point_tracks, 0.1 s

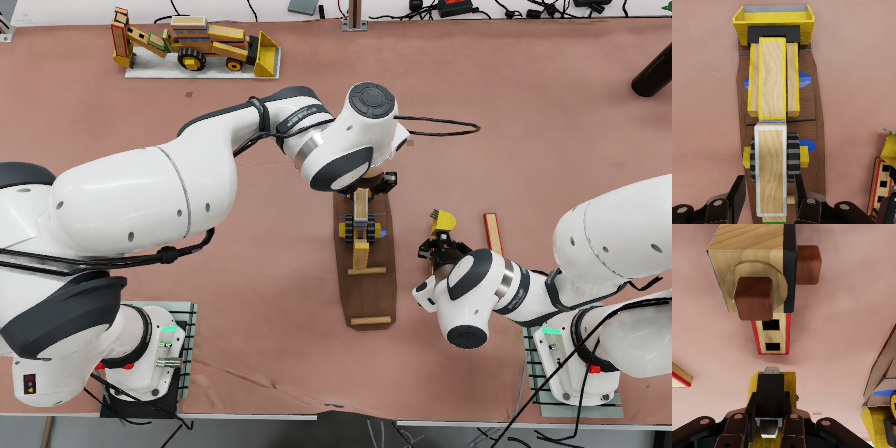R 270 36 1020, 10 -47 88, -99 -11 6, 23. L 59 -67 913, 2 32 95, 100 1 -3, 44. Camera 1057, -3 -31 -95
0: (449.2, 264.3, 0.915)
1: (450.8, 239.0, 1.019)
2: (433.9, 237.1, 1.022)
10: (364.3, 171.2, 0.799)
11: (376.2, 194.7, 0.912)
12: (347.8, 194.4, 0.914)

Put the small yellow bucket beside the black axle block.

0: (447.3, 264.6, 0.928)
1: (445.0, 240.2, 1.034)
2: (437.1, 239.2, 1.035)
10: (364.3, 171.3, 0.800)
11: (376.2, 194.8, 0.912)
12: (347.8, 194.4, 0.914)
